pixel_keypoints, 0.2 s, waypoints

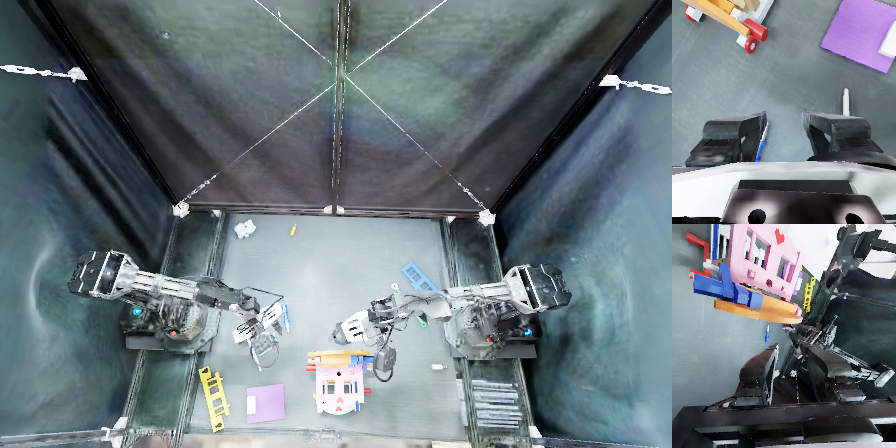R 4 287 913, -61 52 60, -70 2 -72, 31. L -186 337 1067, 33 67 66, -83 54 -13, 36. Camera 1215, 2 -47 -88

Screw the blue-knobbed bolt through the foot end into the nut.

R532641501507663498496670504 L423614515426649522446636523
